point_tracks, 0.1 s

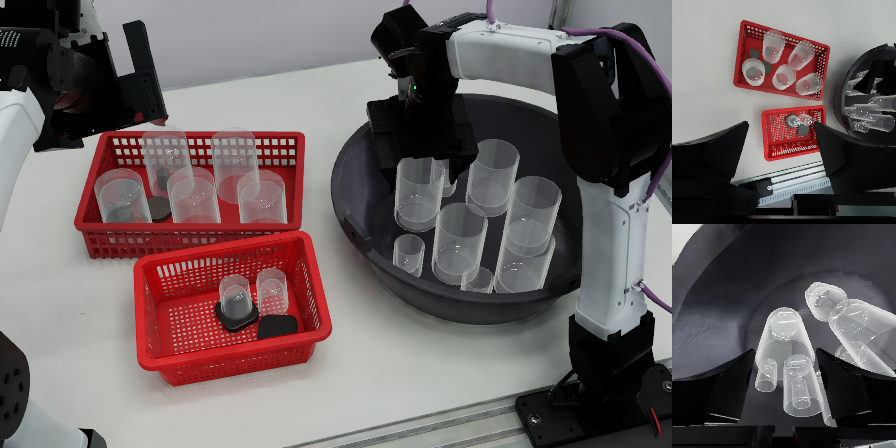R 118 -66 1165, -4 42 91, 99 -13 11, 83. L -238 -107 903, 5 -7 100, 97 -25 -6, 91. Camera 885, 0 -69 -72
0: (433.4, 131.4, 1.057)
1: (384.5, 181.1, 1.160)
2: (456.4, 171.7, 1.171)
10: (76.5, 117.9, 0.784)
11: (164.7, 111.2, 0.900)
12: (67.5, 137.9, 0.907)

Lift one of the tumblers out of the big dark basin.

0: (432.3, 135.0, 1.063)
1: (383.6, 183.5, 1.166)
2: (454.1, 174.2, 1.177)
10: (76.5, 117.8, 0.784)
11: (164.8, 111.1, 0.900)
12: (67.5, 137.8, 0.907)
